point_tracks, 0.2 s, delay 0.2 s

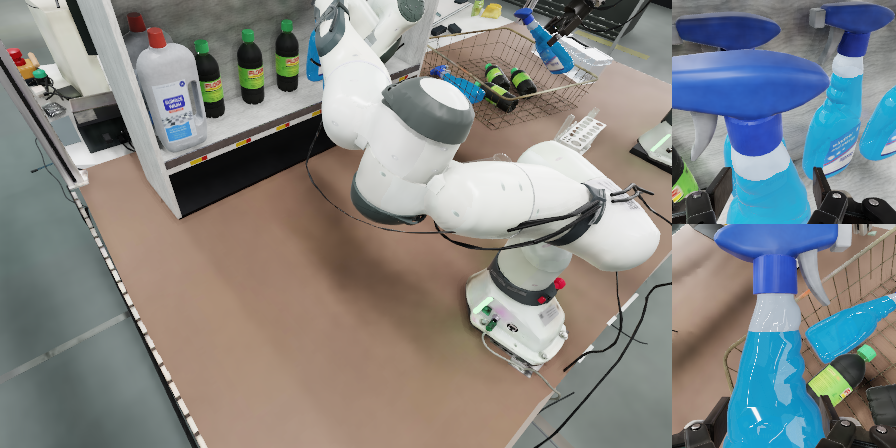R 730 -636 1318, -66 67 34, -4 -48 88, 77. L 20 -528 1035, -36 -29 89, 93 -22 30, 69. Camera 768, 9 -66 -75
0: (573.4, 13.8, 1.277)
1: (551.1, 43.9, 1.275)
2: (536.6, 42.4, 1.360)
10: (361.6, 25.2, 0.929)
11: (358.0, 31.9, 1.049)
12: (328.3, 34.2, 1.022)

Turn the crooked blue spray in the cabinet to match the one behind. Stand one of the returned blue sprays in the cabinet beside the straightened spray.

0: (566.9, 11.6, 1.256)
1: (546.1, 38.6, 1.244)
2: (533.2, 38.5, 1.293)
10: (372.5, 35.3, 0.891)
11: (367.2, 41.0, 1.011)
12: (336.8, 43.5, 0.984)
